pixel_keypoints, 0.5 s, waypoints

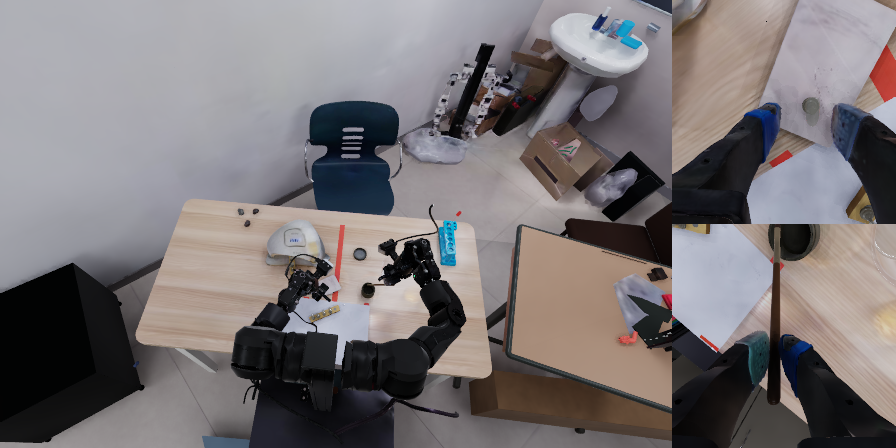R 168 190 1181, -33 59 73, 78 -26 56, 6. L -63 228 1296, 22 25 94, 75 57 -33, 32. Camera 1254, 3 -53 -85

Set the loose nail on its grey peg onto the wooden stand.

R568559500549588502553586498 L474591504488602505479591502
